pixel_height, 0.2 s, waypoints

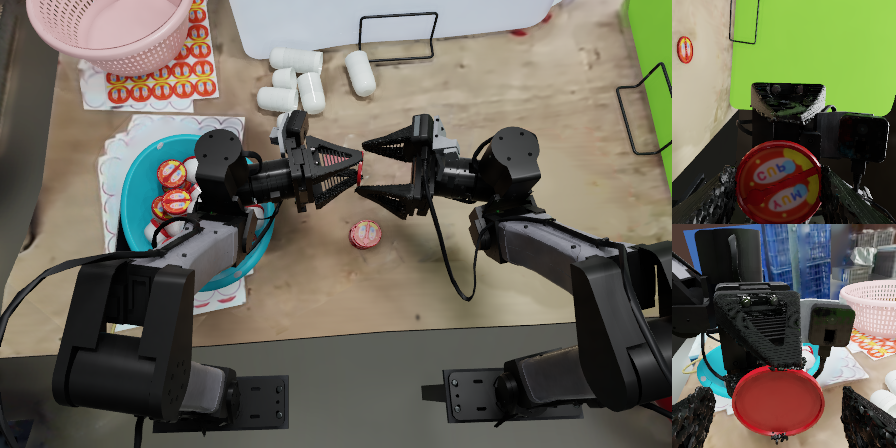R 41 609 293, -99 2 13, 13 11 99, 72. L 20 614 297, 98 2 19, 0 -99 13, 48. Camera 815, -1 94 33, 100 1 0

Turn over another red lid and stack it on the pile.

R390170201488511497501 L337169195503502515489
